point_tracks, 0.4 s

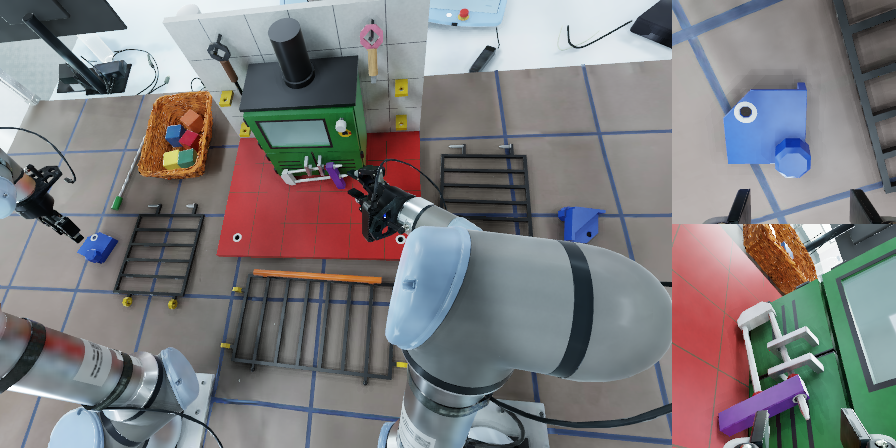R 39 -95 829, -62 -43 66, -6 -81 -59, 46. L -700 29 945, 6 59 81, 90 32 -30, 62. Camera 895, -16 -38 -91
0: (390.1, 203.4, 0.750)
1: (353.3, 195.1, 0.848)
2: (352.4, 170.1, 0.809)
10: (37.1, 206.2, 0.849)
11: (80.9, 240.2, 0.933)
12: (59.8, 229.8, 0.957)

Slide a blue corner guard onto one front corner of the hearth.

0: (390.0, 203.4, 0.750)
1: (353.3, 195.1, 0.848)
2: (352.4, 170.1, 0.809)
10: (56.7, 224.6, 0.905)
11: (96.2, 255.0, 0.990)
12: (76.1, 244.9, 1.014)
